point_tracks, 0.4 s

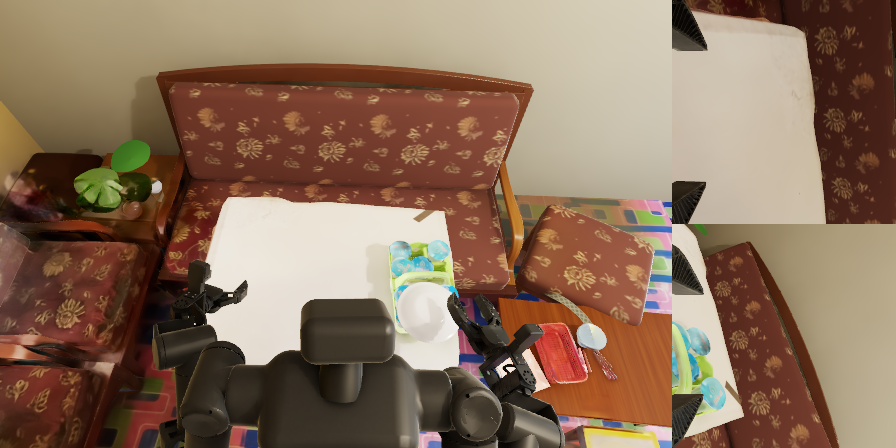R 337 183 1059, -24 -71 66, 89 12 45, 87. L -307 152 1193, 26 -32 91, 95 24 -19, 108. Camera 1232, 0 -55 -84
0: (488.4, 335.5, 0.979)
1: (450.0, 293.6, 1.035)
2: (480.6, 295.2, 1.083)
10: (208.8, 295.7, 1.084)
11: (251.1, 281.7, 1.181)
12: (211.5, 270.0, 1.205)

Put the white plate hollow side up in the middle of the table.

0: (481.5, 363.0, 0.991)
1: (450.5, 317.0, 1.040)
2: (467.7, 322.1, 1.095)
